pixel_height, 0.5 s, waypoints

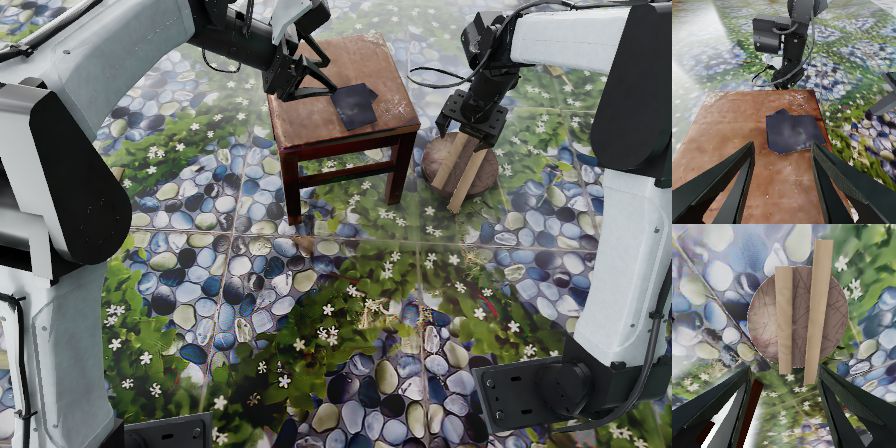R 266 558 438, 5 100 7, 87 -1 -50, 69. L -12 372 412, 84 53 12, 18 -5 -98, 59. Camera 677, 1 92 40, 100 -2 0

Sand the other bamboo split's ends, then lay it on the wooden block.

R465134144499500501501 L316054342502498498512
